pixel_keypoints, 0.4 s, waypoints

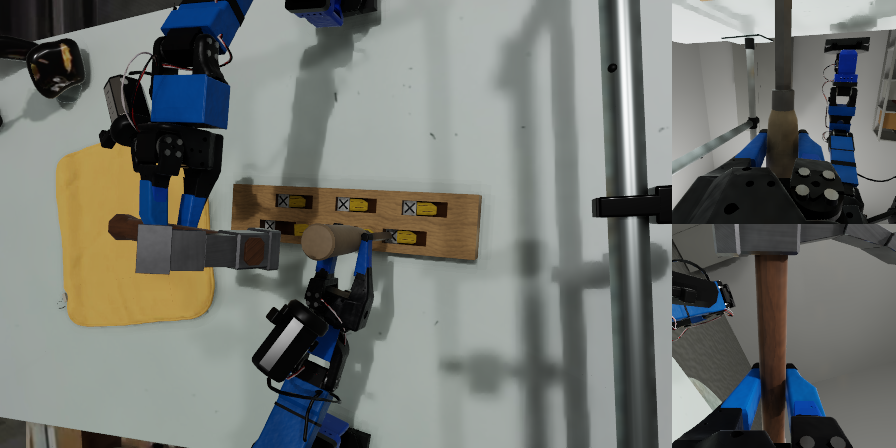R -145 6 428, -8 100 4, -64 -2 -76, 16. L 15 20 561, 29 -95 -8, -88 -30 37, 29. Camera 699, -38 1 -93

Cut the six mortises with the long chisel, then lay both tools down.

R340298500341511486319511515 L480682485505525476521534495
